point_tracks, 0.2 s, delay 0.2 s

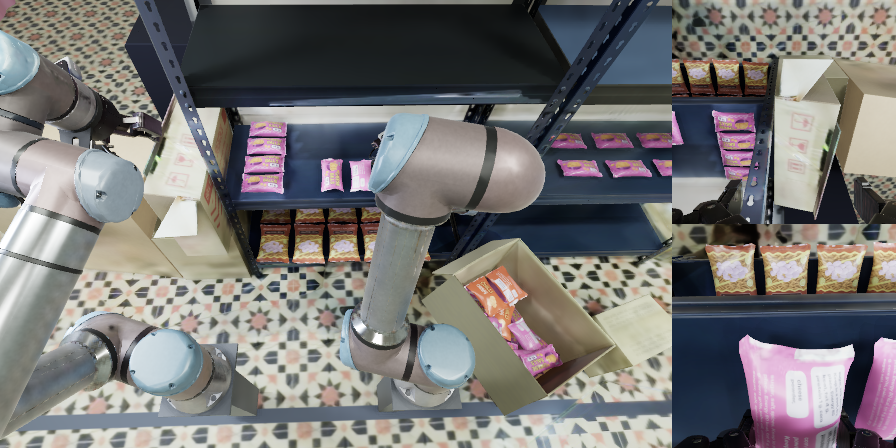R 183 -176 1166, -3 4 100, -100 1 -3, 63. L -395 -168 698, -4 3 100, -100 4 -4, 88. Camera 1507, 2 -53 -85
0: (400.1, 161.9, 1.046)
1: (405.2, 169.8, 1.167)
2: (379.8, 169.9, 1.165)
10: (93.7, 117.4, 0.579)
11: (104.5, 138.3, 0.696)
12: (161.0, 136.9, 0.701)

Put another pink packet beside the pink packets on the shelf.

0: (400.0, 163.3, 1.052)
1: (405.1, 171.1, 1.173)
2: (379.7, 171.2, 1.171)
